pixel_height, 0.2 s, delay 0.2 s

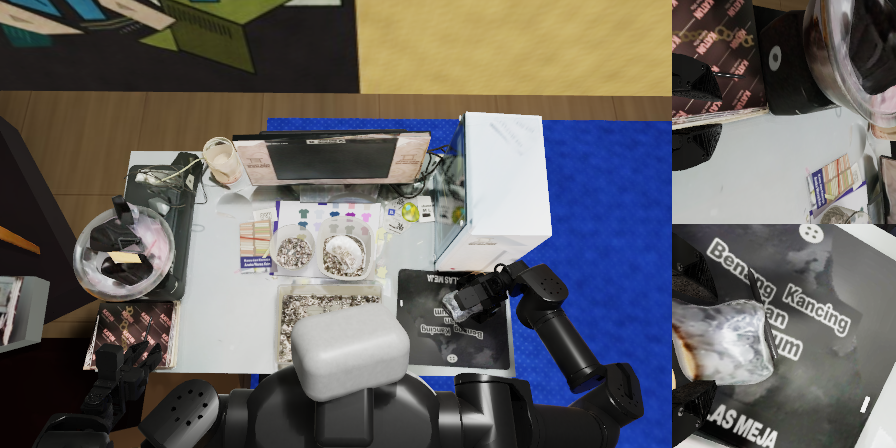R 370 1375 227, -20 97 -9, -41 0 91, 75. L -465 1244 100, 9 76 64, 99 0 -15, 22. Camera 1381, 0 95 32, 100 0 0

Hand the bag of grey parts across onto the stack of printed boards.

R467305027500500500489 L152346137500500500501
